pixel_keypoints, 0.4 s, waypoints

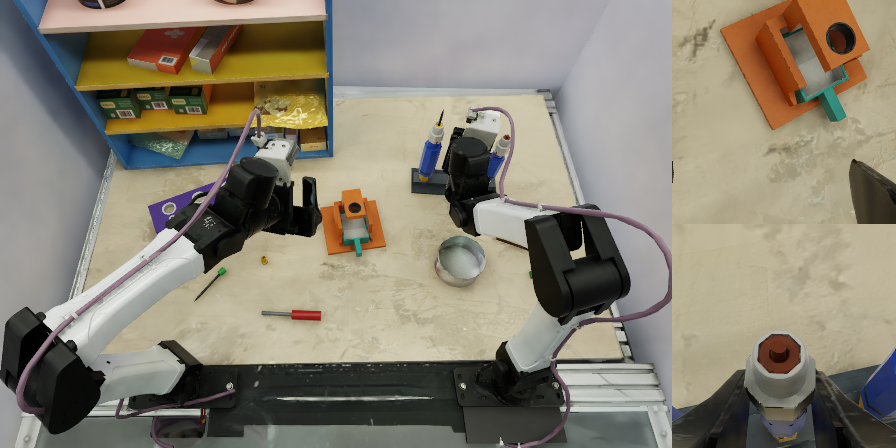R 279 -160 1022, 28 -68 68, 96 25 -14, 28. L -73 -25 873, 40 -31 86, 92 15 -37, 84. Camera 949, 0 -49 -87

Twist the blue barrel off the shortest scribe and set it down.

R634439441633380440641385448 L464511482523465457486475476
